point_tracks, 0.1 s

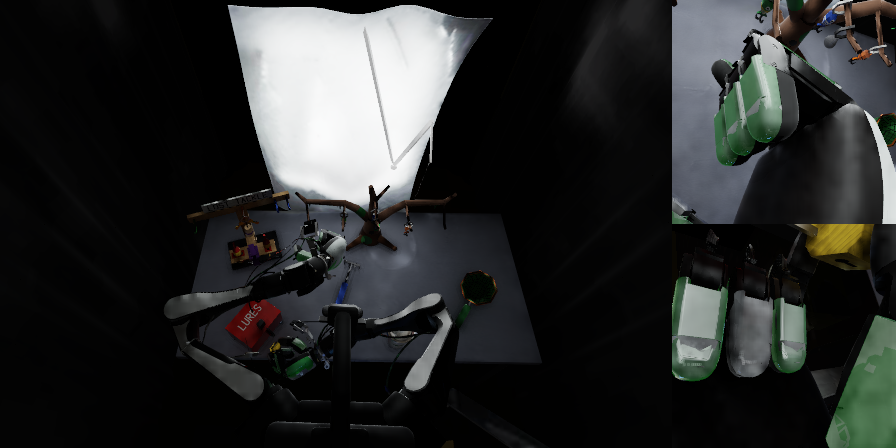R -191 400 1219, -60 10 80, 54 -68 49, 35, tips 39 103 68, 42 42 74, 23 75 5, 37 73 -8, 46 76 -27. L -78 62 1186, -52 -4 85, 84 -17 51, 68, tips 17 -119 84, 20 -26 87, 17 -74 18, 35 -74 8, 51 -73 -3. Camera 1291, 0 -56 -83
0: (295.2, 355.9, 1.124)
1: (270.6, 356.7, 1.206)
2: (281.3, 342.1, 1.233)
3: (0.039, 0.103, 0.068)
4: (0.042, 0.042, 0.074)
5: (0.023, 0.075, 0.005)
6: (0.037, 0.073, -0.008)
7: (0.046, 0.076, -0.027)
10: (330.6, 247.4, 1.084)
11: (323.0, 241.1, 1.209)
12: (298.2, 246.8, 1.164)
13: (0.017, -0.119, 0.084)
14: (0.020, -0.026, 0.087)
15: (0.017, -0.074, 0.018)
16: (0.035, -0.074, 0.008)
17: (0.051, -0.073, -0.003)

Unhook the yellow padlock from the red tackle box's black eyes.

0: (300.4, 352.1, 1.138)
1: (279.5, 348.0, 1.230)
2: (283.3, 342.8, 1.239)
10: (331.3, 247.5, 1.083)
11: (324.5, 240.9, 1.210)
12: (297.9, 247.0, 1.162)
